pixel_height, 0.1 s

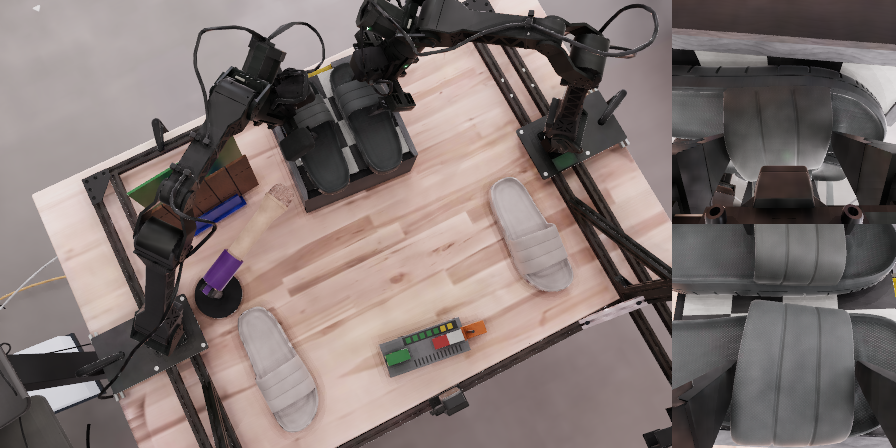R 69 1204 477, -47 83 -30, -39 12 92, 79. L -51 1210 429, 53 84 13, -39 11 91, 79. Camera 1386, 1 98 18, 100 -1 0

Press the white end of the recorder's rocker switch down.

R371087203500500501501 L297116197501500500501
